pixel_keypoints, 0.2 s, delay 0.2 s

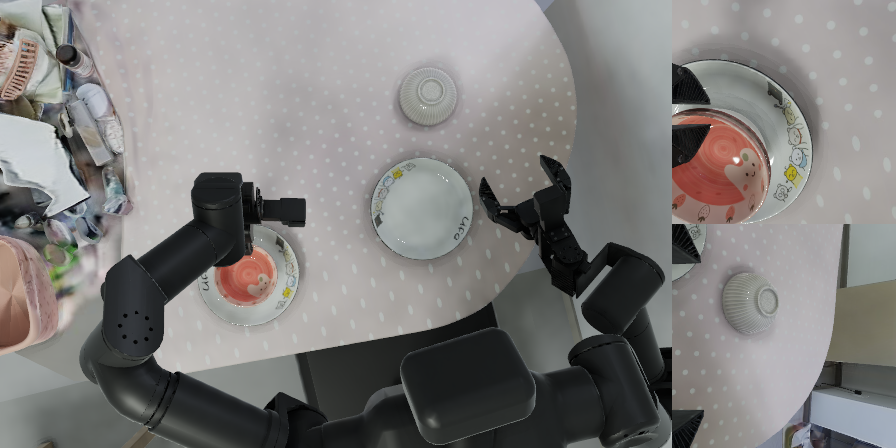R 322 -113 1360, -27 -74 61, 93 -36 -2, 108. L -175 37 1447, 0 33 94, 0 94 -33, 18. Camera 1540, 0 -4 -100

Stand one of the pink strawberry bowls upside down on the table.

L403501508411539509412524505
